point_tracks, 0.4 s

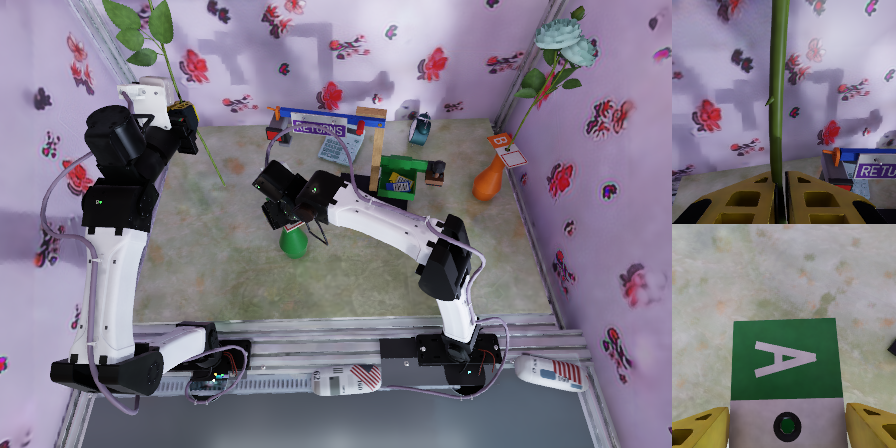R -116 -39 864, -31 -2 95, 84 -47 26, 57. L -280 -216 679, 18 -78 60, 98 14 -11, 4. Camera 942, -2 -51 -86
0: (297.1, 206.4, 0.750)
1: (272.0, 215.0, 0.854)
2: (300.8, 200.0, 0.874)
10: (153.8, 150.0, 0.607)
11: (191.1, 108.1, 0.677)
12: (178.9, 106.7, 0.680)

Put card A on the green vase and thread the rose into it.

0: (295.9, 205.3, 0.749)
1: (272.4, 212.2, 0.854)
2: (296.9, 199.4, 0.871)
10: (153.9, 148.3, 0.606)
11: (190.1, 105.6, 0.676)
12: (179.9, 104.4, 0.678)
